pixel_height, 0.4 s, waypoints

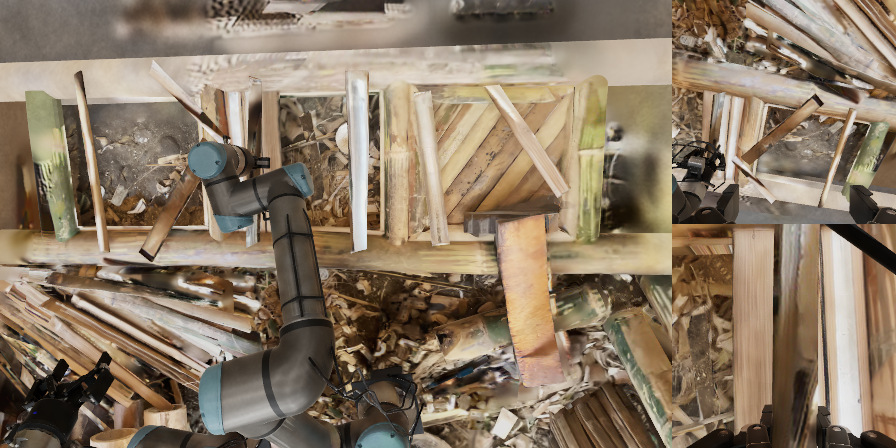R -421 1294 24, 0 100 0, -100 0 4, 35. L -614 850 -353, -10 87 47, -98 0 -21, 87. Camera 1446, -15 98 -10, 99 15 0

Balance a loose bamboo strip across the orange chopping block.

R249162189501501501465
